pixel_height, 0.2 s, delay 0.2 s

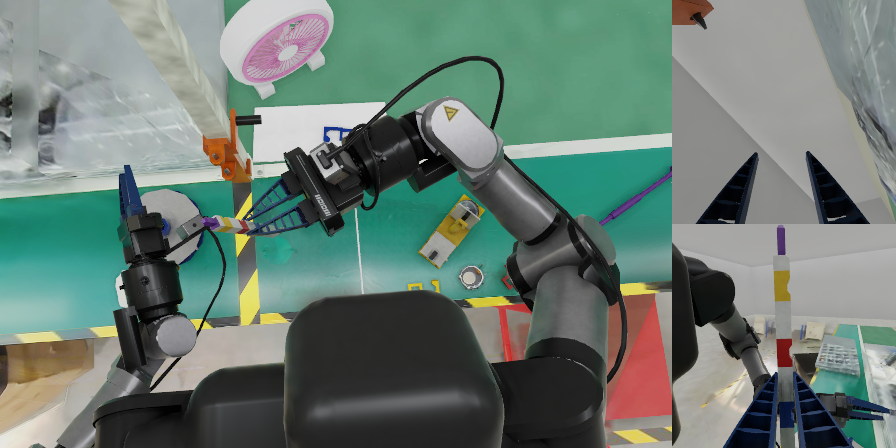R -108 724 122, -86 -5 -50, -50 -1 86, 14. L -353 922 237, -23 -8 97, -48 88 -4, 47. Camera 1147, 0 99 17, 100 0 0

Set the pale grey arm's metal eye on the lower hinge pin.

R253225423500500500486 L126172251509505512501
